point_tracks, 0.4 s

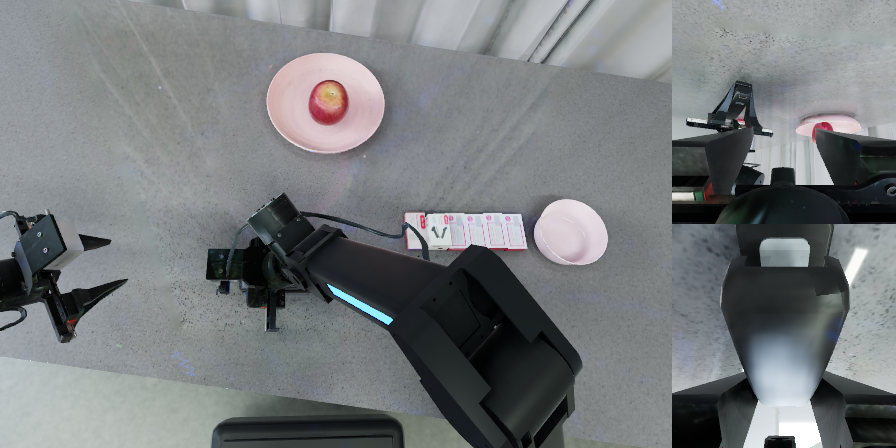R -139 95 688, -58 28 77, 2 94 -33, 33. L -305 53 562, 62 -14 77, -51 -82 27, 60. Camera 715, 6 -33 -94
0: (287.2, 267.1, 0.596)
1: (252.5, 266.1, 0.697)
2: (250.8, 298.1, 0.679)
10: (-1.9, 286.5, 0.470)
11: (98.4, 239.1, 0.573)
12: (120.5, 289.4, 0.551)

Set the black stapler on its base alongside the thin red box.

0: (285.8, 265.5, 0.592)
1: (249.3, 266.1, 0.690)
2: (248.0, 294.7, 0.675)
10: (-1.8, 286.7, 0.470)
11: (98.5, 239.2, 0.573)
12: (120.6, 289.5, 0.551)
